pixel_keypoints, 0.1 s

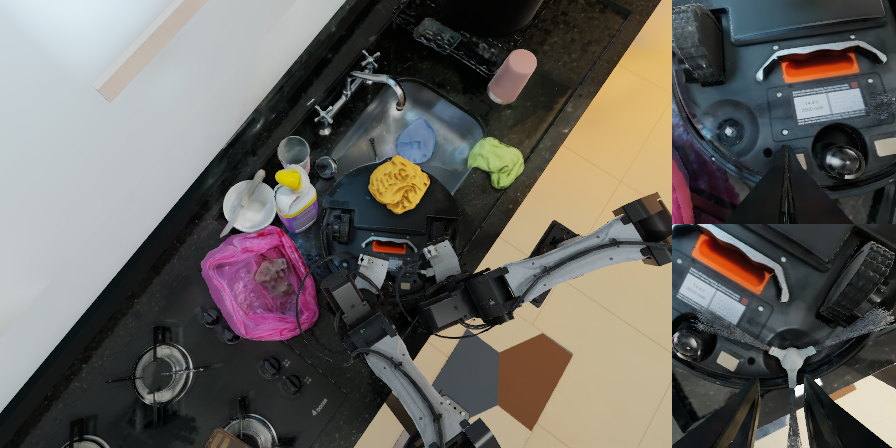R 214 123 889, -19 -6 98, 90 -41 14, 39. L 67 125 908, 14 -34 93, 97 23 -6, 0. Camera 1135, 0 -27 -96

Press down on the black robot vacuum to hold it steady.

R621602525585592524610573521 L528629524536593523527590524
